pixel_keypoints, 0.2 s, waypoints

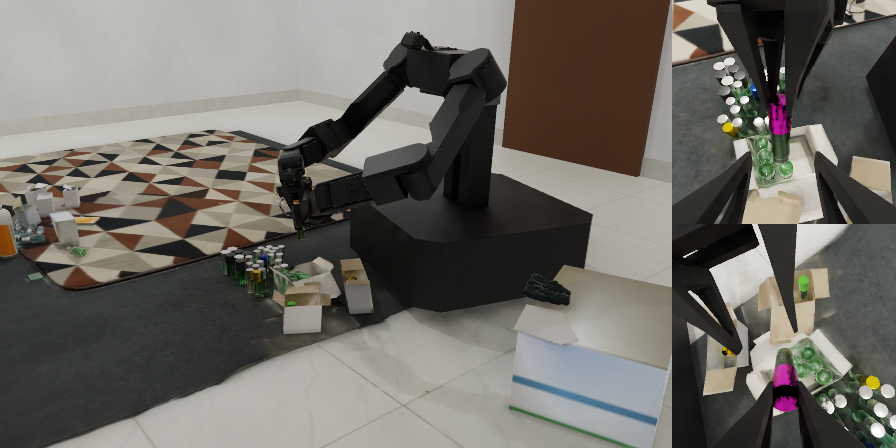R -112 -24 1875, 14 94 -30, -99 16 4, 18. L -90 -3 1825, -28 28 92, 94 -11 32, 49. Camera 879, 0 -94 -34

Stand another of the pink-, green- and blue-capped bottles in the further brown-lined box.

R457431503466485503457487503 L478481503481498504456501502
